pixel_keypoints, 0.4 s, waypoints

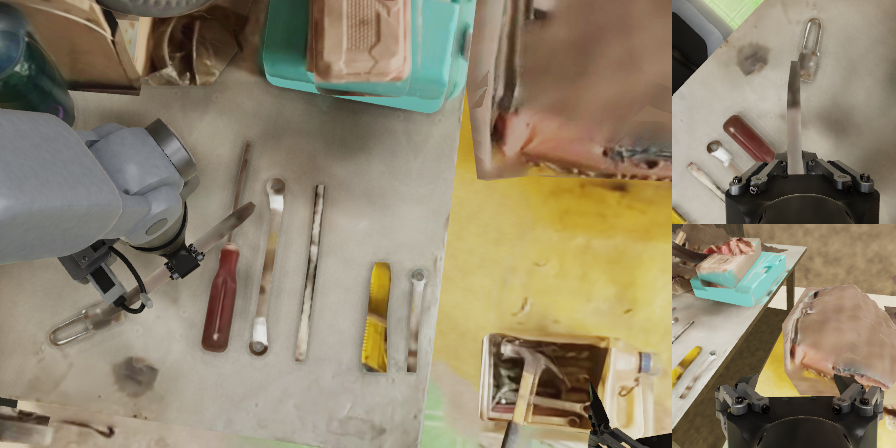R 312 164 1008, -11 -64 76, 99 -14 3, 90. L -179 40 1106, 0 25 97, -62 -76 19, 17. Camera 1165, 0 -25 -97

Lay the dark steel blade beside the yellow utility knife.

L442522504439555501455564506
